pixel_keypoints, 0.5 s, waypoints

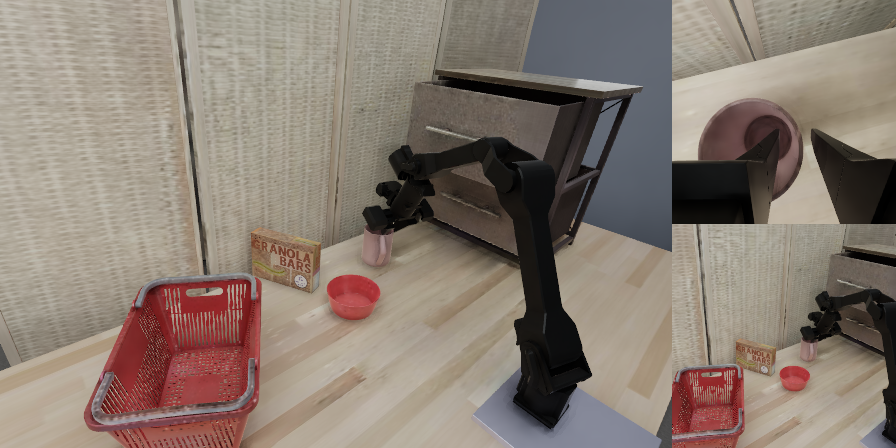R 142 17 994, -26 59 76, 89 -15 42, 29. Camera 536, 6 -89 -45

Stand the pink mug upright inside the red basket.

R571467500549511506555508494
